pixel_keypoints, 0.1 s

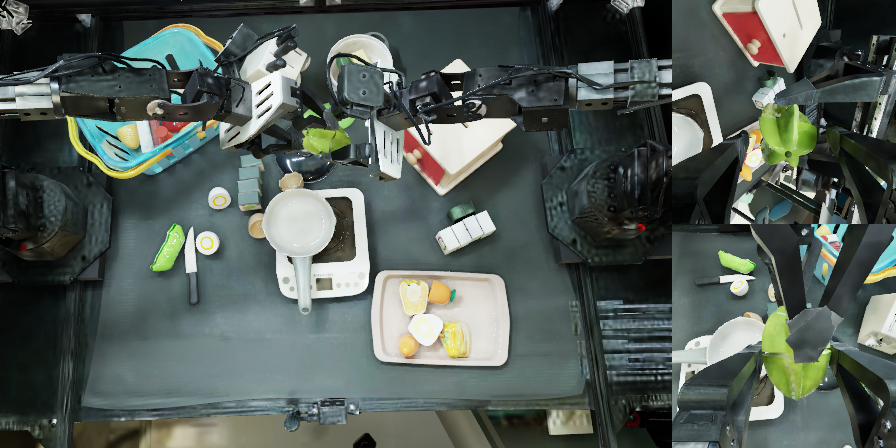R -11 -118 761, -80 14 58, 1 -97 24, 46. L -26 -121 751, 79 9 61, 61 -27 -75, 61. Camera 935, 0 -26 -97

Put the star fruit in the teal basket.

R568340500492382507493362493 L411343509507351505471386509
